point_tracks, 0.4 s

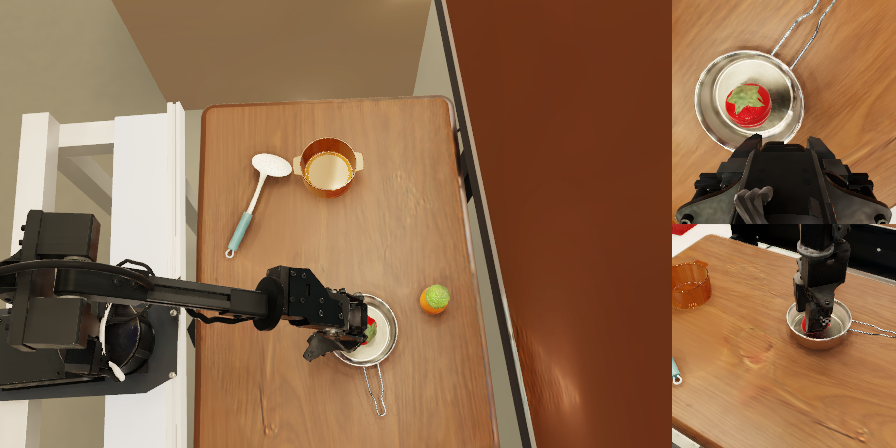R -3 135 756, -1 30 95, -65 72 -23, 38. Camera 829, 0 -30 -95
0: (333.7, 316.7, 0.641)
1: (348.3, 313.9, 0.762)
2: (318.5, 349.0, 0.749)

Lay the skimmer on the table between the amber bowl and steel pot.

0: (289.1, 256.3, 0.660)
1: (293.9, 258.3, 0.784)
2: (296.6, 302.4, 0.766)
